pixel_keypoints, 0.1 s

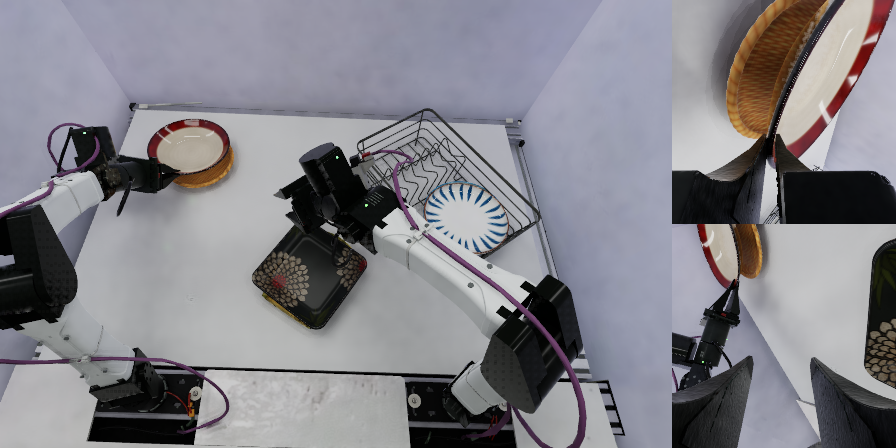R -94 -42 689, -47 -21 86, 40 82 41, 44. L -398 -125 862, 12 -25 96, 14 -95 -27, 6. Camera 789, 2 -47 -88

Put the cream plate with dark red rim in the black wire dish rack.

R477484500443445498460490502 L288397368328369372328381376
